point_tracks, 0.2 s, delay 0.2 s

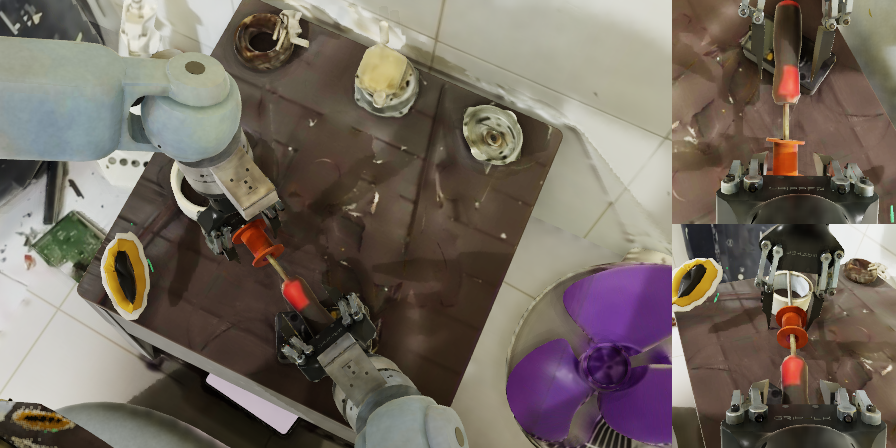R -36 95 1181, -36 -39 85, 79 -61 6, 57. L -97 27 1208, 13 47 87, -80 57 -18, 51. Camera 1203, 0 -31 -95
0: (342.6, 354.5, 1.079)
1: (279.6, 324.1, 1.178)
2: (331.1, 284.0, 1.183)
10: (233.4, 197.6, 1.103)
11: (231.4, 263.4, 1.201)
12: (279.4, 229.6, 1.215)

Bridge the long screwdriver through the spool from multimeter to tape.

0: (357.6, 364.2, 1.019)
1: (285.9, 334.6, 1.119)
2: (349.0, 285.5, 1.123)
10: (214.7, 157.0, 1.051)
11: (213.4, 241.6, 1.140)
12: (277.0, 197.0, 1.157)
